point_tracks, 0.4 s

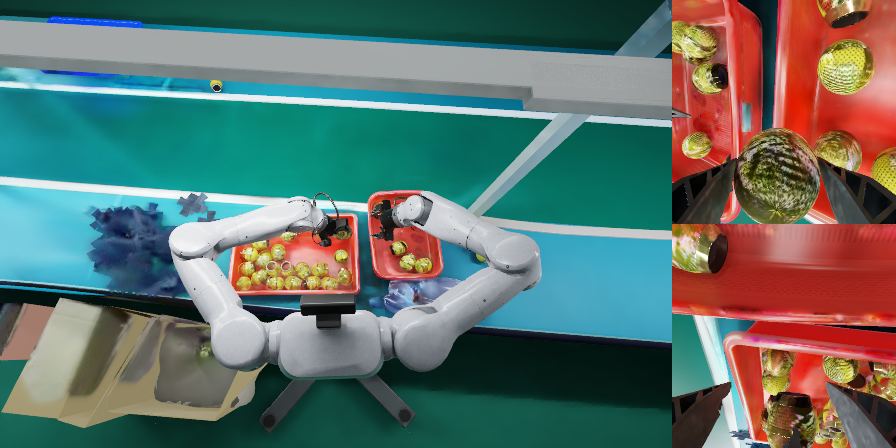R 128 6 1224, -54 22 81, 6 97 -22, 66. L 25 24 1230, 55 21 80, -83 25 50, 54. Camera 1310, -1 -34 -94
0: (394.4, 217.8, 1.127)
1: (370.7, 214.0, 1.234)
2: (372.7, 237.4, 1.214)
10: (323.4, 223.5, 1.133)
11: (334.4, 233.1, 1.248)
12: (351.5, 228.1, 1.211)

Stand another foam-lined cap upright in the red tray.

0: (412.5, 202.2, 1.157)
1: (395.3, 203.5, 1.279)
2: (403.9, 224.7, 1.259)
10: (324.6, 231.4, 1.135)
11: (320.1, 243.1, 1.247)
12: (332.1, 240.7, 1.250)
